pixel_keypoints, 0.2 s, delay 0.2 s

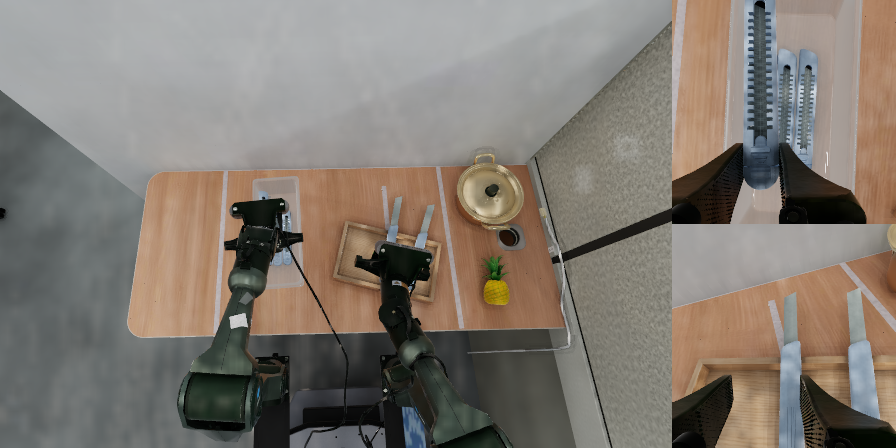R 127 58 861, 3 -55 83, 97 21 10, 45. L -163 38 857, -11 2 99, 99 -11 11, 24. Camera 931, 0 -32 -95

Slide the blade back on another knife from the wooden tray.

R553593518541537519570546507 L433527522436522516427522517
